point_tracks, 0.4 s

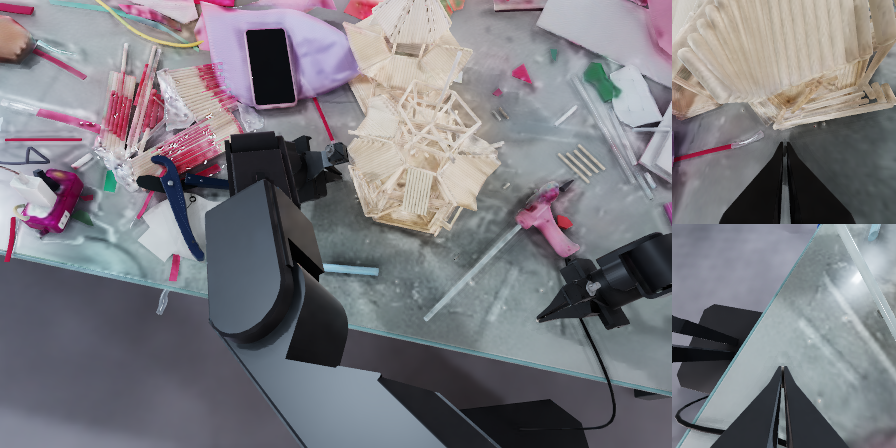R 317 140 698, -62 52 59, -31 -85 43, 3. L -2 -82 796, 68 1 73, 15 98 -15, 4. Camera 699, 5 -43 -90
0: (624.5, 280.9, 0.628)
1: (549.9, 323.8, 0.693)
2: (542.4, 309.7, 0.703)
10: (281.3, 170.0, 0.708)
11: (335.9, 183.1, 0.794)
12: (333.9, 169.9, 0.798)

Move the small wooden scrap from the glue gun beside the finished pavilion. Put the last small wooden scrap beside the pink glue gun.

0: (641.7, 273.5, 0.611)
1: (561.9, 315.2, 0.679)
2: (555.1, 302.5, 0.686)
10: (273.2, 162.4, 0.690)
11: (329.9, 174.1, 0.777)
12: (328.1, 162.6, 0.779)
